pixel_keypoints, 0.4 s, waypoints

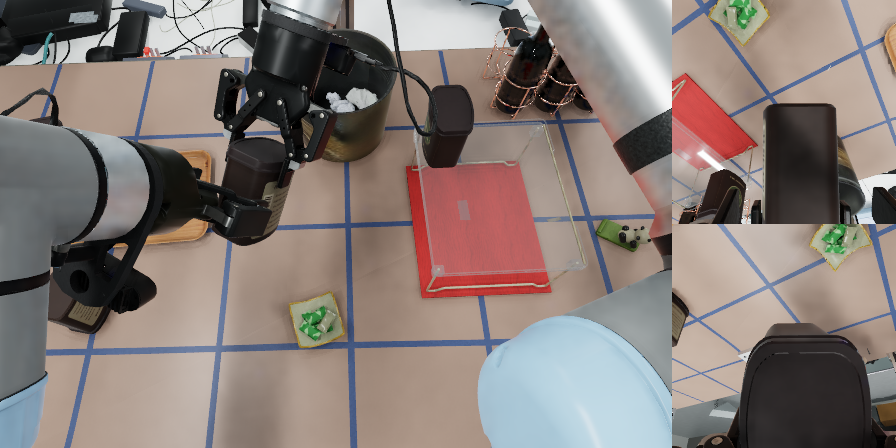R -94 -65 519, -32 86 39, 87 43 -24, 71. L -119 -34 483, 28 -5 96, -87 -43 23, 87. Camera 804, -4 -42 -91

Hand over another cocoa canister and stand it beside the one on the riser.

R544287565503403599539418640 L311450455347424468430487464
